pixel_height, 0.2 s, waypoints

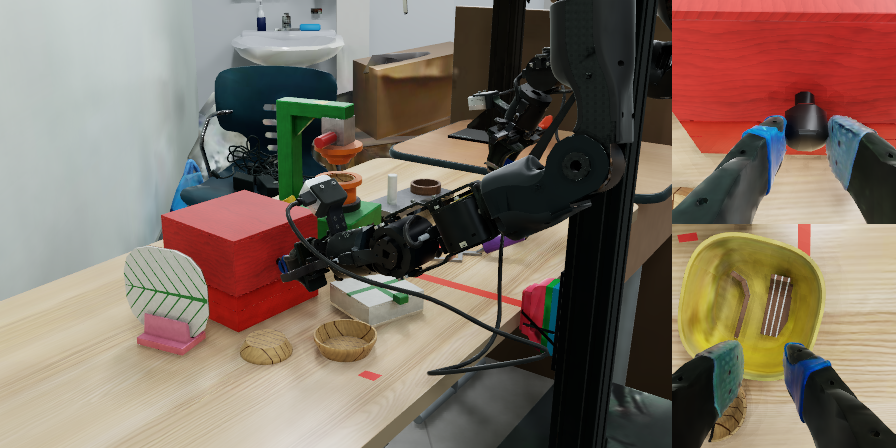R 280 374 1300, -32 91 25, 62 1 79, 18. L -60 390 914, -69 37 62, 67 0 75, 20. Camera 470, 0 34 94, 100 1 0

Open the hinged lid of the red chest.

R496169096500500500499 L291264080500500500495
